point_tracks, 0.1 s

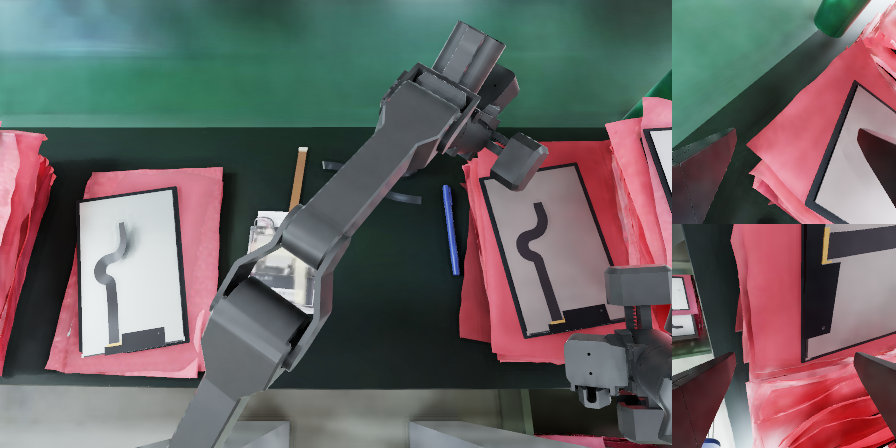R 352 136 588, 27 -3 96, -10 -100 0, 86. L 225 -113 677, 67 3 74, 59 58 -56, 86. Camera 680, 0 -33 -94
0: (664.7, 366.9, 0.472)
1: (630.3, 379.2, 0.588)
2: (622.3, 292.3, 0.588)
10: (454.5, 128.1, 0.588)
11: (527.5, 162.8, 0.647)
12: (468.6, 125.7, 0.706)

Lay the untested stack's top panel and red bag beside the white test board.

0: (659.4, 367.6, 0.480)
1: (626.5, 379.4, 0.596)
2: (619.5, 293.7, 0.595)
10: (458.5, 128.8, 0.595)
11: (530.3, 163.3, 0.654)
12: (471.8, 126.6, 0.713)
